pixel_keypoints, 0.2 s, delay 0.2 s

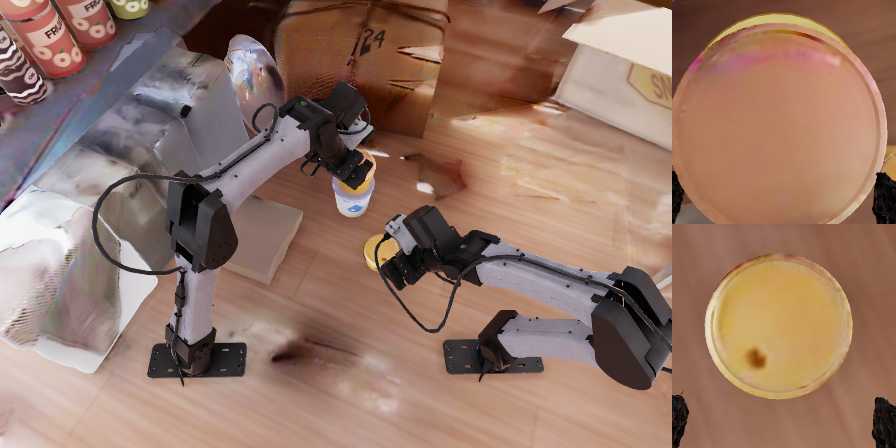R 141 79 914, -35 11 93, 73 -58 35, 92. L 19 -120 902, 26 21 94, 77 54 -33, 92. Camera 900, -1 -52 -86

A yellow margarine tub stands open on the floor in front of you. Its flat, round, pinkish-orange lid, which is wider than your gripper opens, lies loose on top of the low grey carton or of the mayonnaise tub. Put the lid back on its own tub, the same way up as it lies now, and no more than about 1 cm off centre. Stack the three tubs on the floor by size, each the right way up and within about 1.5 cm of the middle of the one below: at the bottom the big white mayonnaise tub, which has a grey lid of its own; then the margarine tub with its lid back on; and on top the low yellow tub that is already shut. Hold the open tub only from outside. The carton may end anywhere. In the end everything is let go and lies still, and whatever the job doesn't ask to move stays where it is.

R580544532533568527569521528 L495392512529439512492404509
